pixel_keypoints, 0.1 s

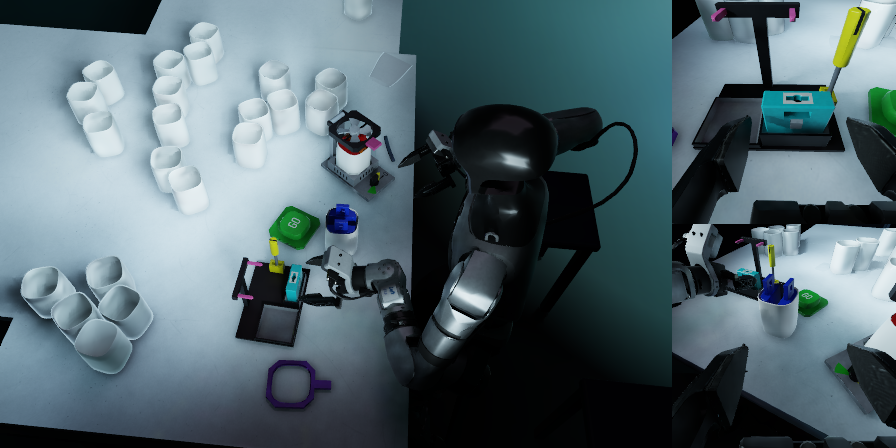R 161 -96 1220, -87 47 13, -34 -77 53, 79. L -58 115 1160, -93 7 36, 15 -82 56, 79. Camera 1090, 0 -56 -83

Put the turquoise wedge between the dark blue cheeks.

R624393500585461499564407501 L523581503473551504463618502
